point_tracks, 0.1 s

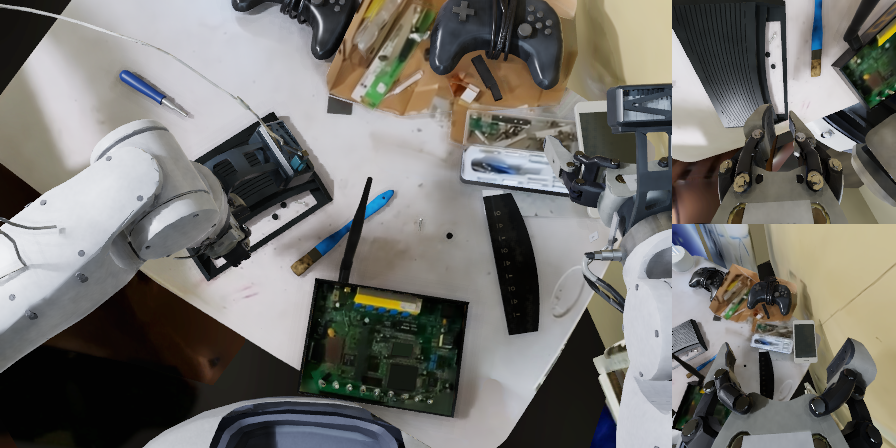R 270 -86 813, -3 -68 73, 100 -4 1, 126. L -112 12 940, 18 17 97, 56 79 -24, 18. Camera 986, 0 -23 -97
0: (651.3, 219.3, 0.726)
1: (538.3, 138.5, 0.813)
2: (688.0, 132.3, 0.814)
10: (200.4, 215.4, 0.824)
11: (245.3, 248.2, 0.935)
12: (227.2, 220.9, 0.945)

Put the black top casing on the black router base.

10: (203.1, 217.5, 0.827)
11: (244.5, 251.1, 0.939)
12: (227.4, 224.3, 0.948)
